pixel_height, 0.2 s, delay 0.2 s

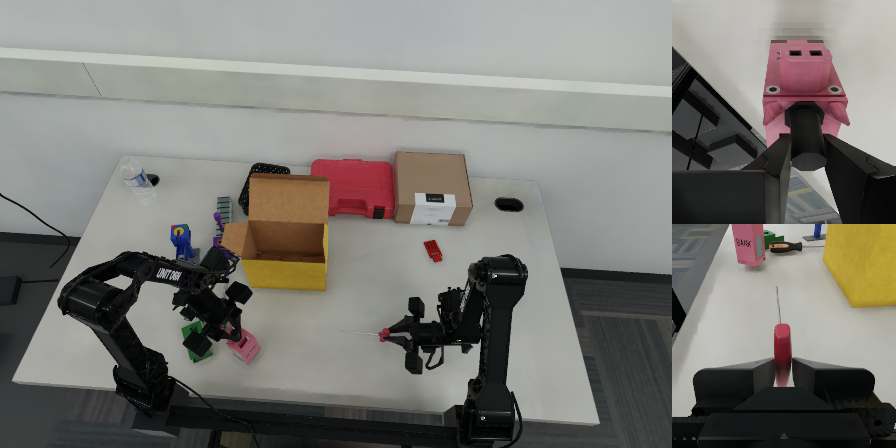R 159 1053 346, -87 48 13, 15 0 99, 14. L -227 994 327, 35 91 -22, 53 0 85, 18. Camera 1136, 2 84 55, 100 -2 0

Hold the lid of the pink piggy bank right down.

R388335082500500500486 L236335136502500502486
